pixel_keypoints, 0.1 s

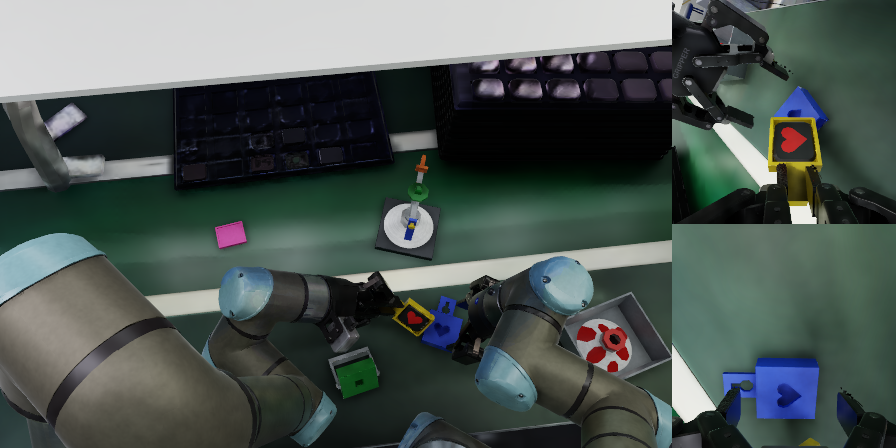R 214 183 980, -23 35 91, -32 85 -41, 78. L 97 143 972, 75 16 64, -54 71 46, 18. Camera 1024, 0 -43 -90

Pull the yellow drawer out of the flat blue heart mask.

R653634500626614501614695499 L504616501549624502560620500
